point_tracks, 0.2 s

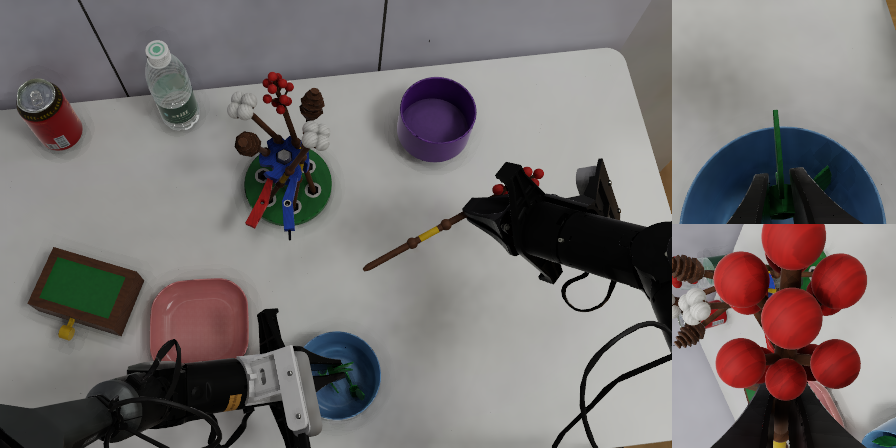R 158 -15 831, -65 -23 72, 43 67 60, 7. L -5 180 915, 80 1 60, 24 91 -34, 10. Camera 1018, 0 -35 -94
0: (573.6, 236.8, 0.745)
1: (474.5, 202.1, 0.823)
2: (482.3, 218.8, 0.840)
10: (245.6, 382.4, 0.843)
11: (334.6, 383.4, 0.909)
12: (328.6, 359.1, 0.920)

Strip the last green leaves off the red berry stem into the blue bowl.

0: (573.6, 236.8, 0.745)
1: (475.6, 204.3, 0.825)
2: (481.3, 216.6, 0.838)
10: (246.5, 383.6, 0.847)
11: (337.0, 397.1, 0.910)
12: (325.0, 349.5, 0.931)
